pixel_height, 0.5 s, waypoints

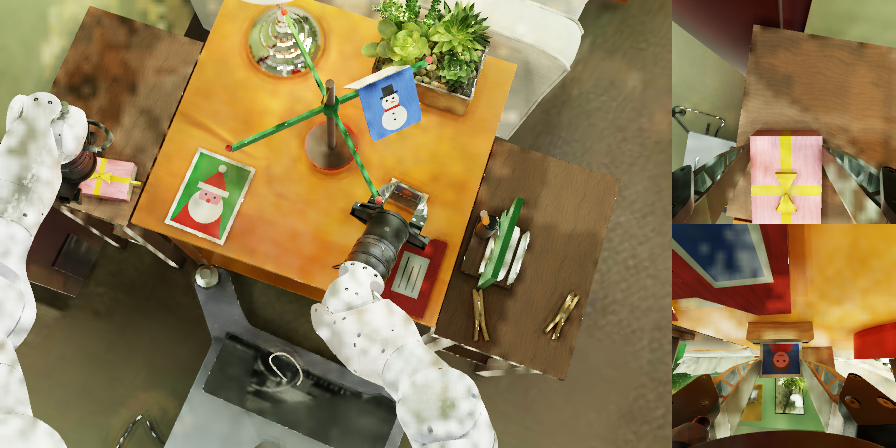R 131 1278 351, 40 46 79, -89 -2 46, 53. L -477 1322 393, -15 99 2, 16 0 99, 72. Camera 1336, 0 98 22, 100 0 0

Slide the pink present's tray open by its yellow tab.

R408192056498500501520 L085176014501501500459
